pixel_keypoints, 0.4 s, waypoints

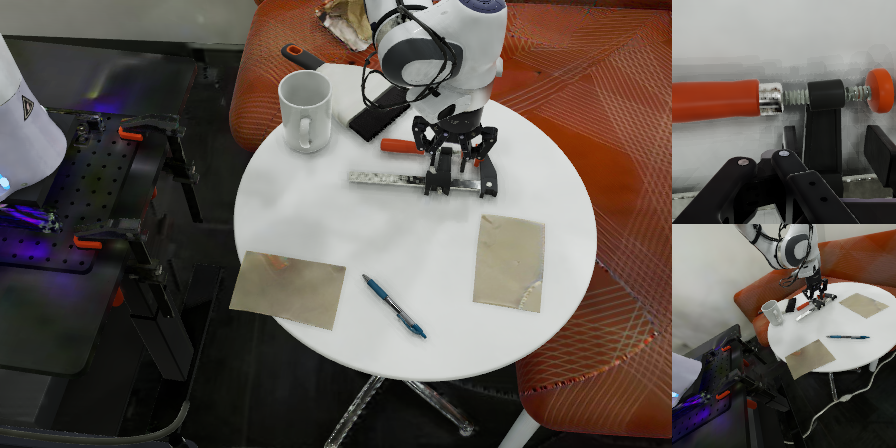R 195 -107 1180, 1 57 82, 98 17 -13, 49. Camera 931, 0 -57 -82

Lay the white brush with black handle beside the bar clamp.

R619324490590393491627403492
